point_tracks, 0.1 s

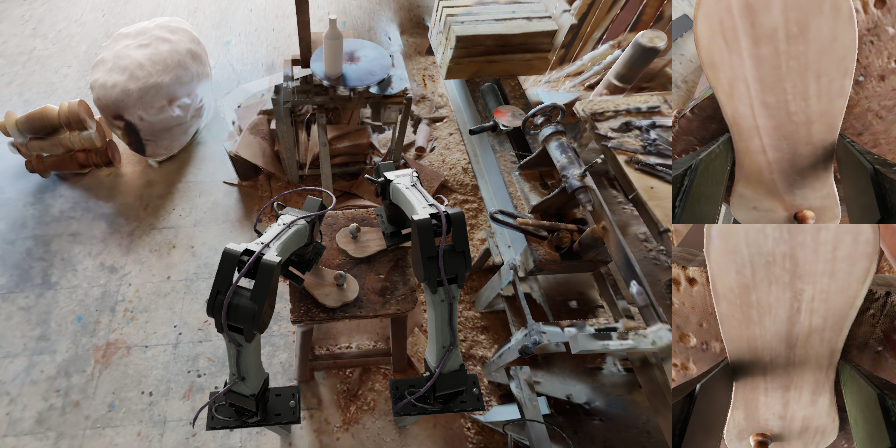R 151 36 1083, 23 48 85, 21 82 -53, 75. L -82 131 1014, -20 45 87, 50 -72 48, 74. Camera 952, 0 -54 -84
0: (382.9, 215.6, 0.982)
1: (383.4, 222.9, 1.108)
2: (392.8, 250.5, 1.058)
10: (311.8, 256.0, 0.909)
11: (314.9, 259.2, 1.037)
12: (296.0, 286.3, 0.992)

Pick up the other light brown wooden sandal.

0: (384.3, 215.8, 0.983)
1: (387.1, 228.9, 1.098)
2: (392.4, 244.7, 1.069)
10: (315.0, 256.9, 0.919)
11: (313.8, 265.4, 1.037)
12: (303.3, 280.6, 1.012)
